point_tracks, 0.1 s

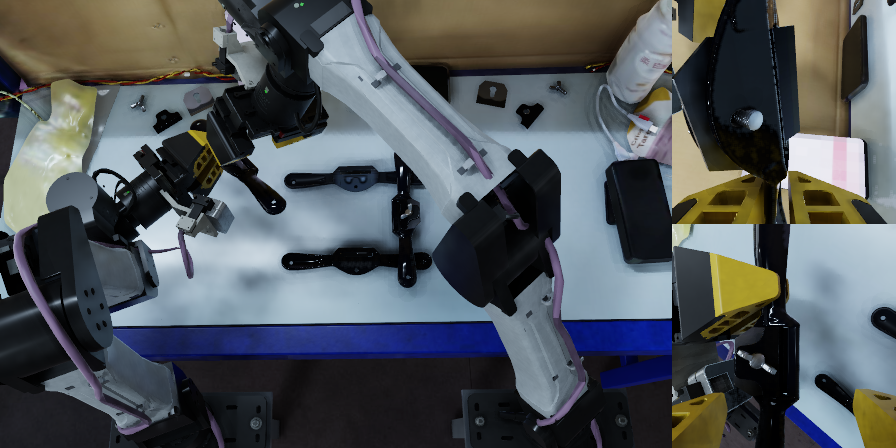R -97 -92 731, -40 42 81, 77 -32 55, 66. L -155 -99 786, 74 -64 21, 18 49 85, 10. Camera 838, -4 -33 -94
0: (289.1, 84.9, 0.633)
1: (222.8, 155.6, 0.707)
2: (284.0, 137.2, 0.754)
10: (138.6, 205.5, 0.761)
11: (218.8, 153.0, 0.799)
12: (210.5, 138.9, 0.773)

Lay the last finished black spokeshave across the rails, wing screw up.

0: (289.3, 82.0, 0.628)
1: (220.8, 152.7, 0.700)
2: (281.9, 134.0, 0.749)
10: (138.6, 205.5, 0.761)
11: (217.4, 150.7, 0.795)
12: (211.9, 141.3, 0.778)
